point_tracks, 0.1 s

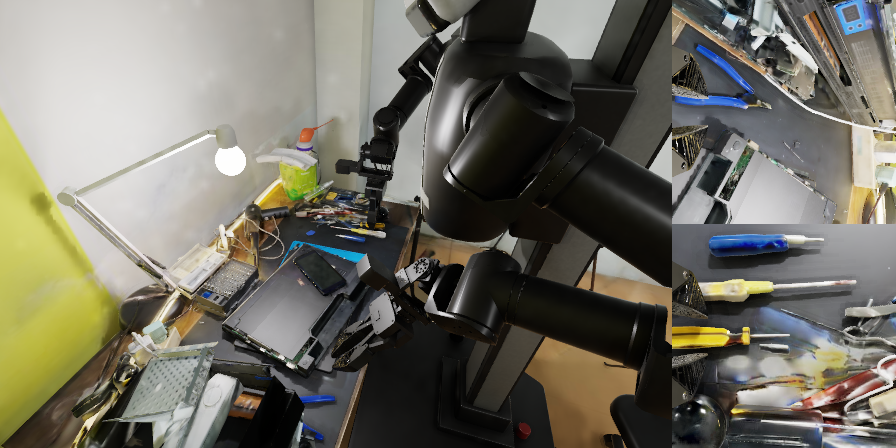R 124 -1 1151, 0 80 61, 30 -58 76, 30. L 2 263 673, -71 64 30, -8 -49 87, 22. Camera 717, 0 -79 -61
0: (375.8, 192.8, 1.078)
1: (371.5, 228.0, 1.132)
2: (374.9, 219.3, 1.170)
10: (383.5, 325.4, 0.637)
11: (336.3, 350.9, 0.691)
12: (338.0, 368.8, 0.655)

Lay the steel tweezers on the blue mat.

0: (375.8, 189.7, 1.073)
1: (371.5, 225.2, 1.127)
2: (374.9, 216.5, 1.165)
10: (383.5, 325.3, 0.637)
11: (336.3, 350.6, 0.691)
12: (338.1, 368.9, 0.654)
